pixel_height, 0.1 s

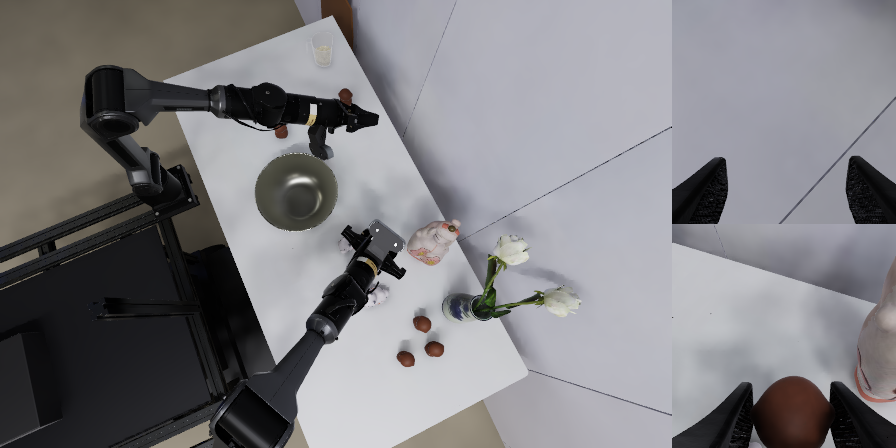R 112 798 164, 42 65 64, 78 9 -61, 39. L 64 687 402, 91 39 14, -40 70 59, 61. Camera 953, 0 97 23, 100 0 0

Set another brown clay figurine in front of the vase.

R393252152504516493461 L363112237475492500499
